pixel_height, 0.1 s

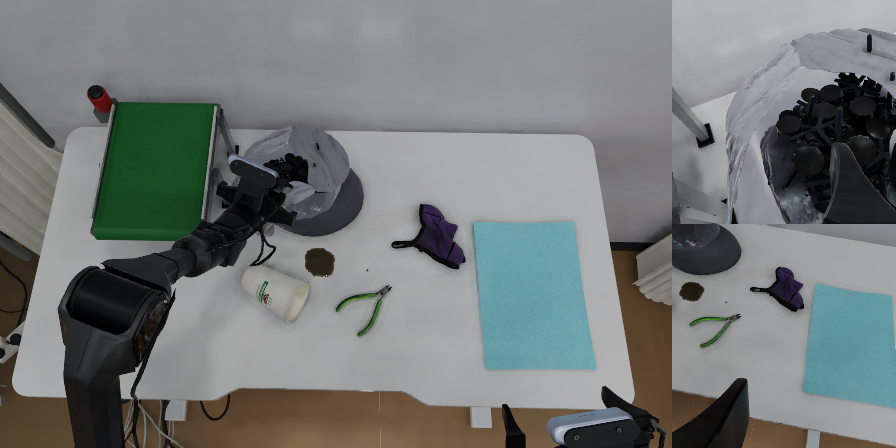R 281 761 48, -9 66 75, 98 -5 17, 125. L -122 929 444, 29 61 74, 92 5 -40, 27. Camera 1116, -1 93 37, 100 1 0

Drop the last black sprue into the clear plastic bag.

R558406355 L275184190502501499501
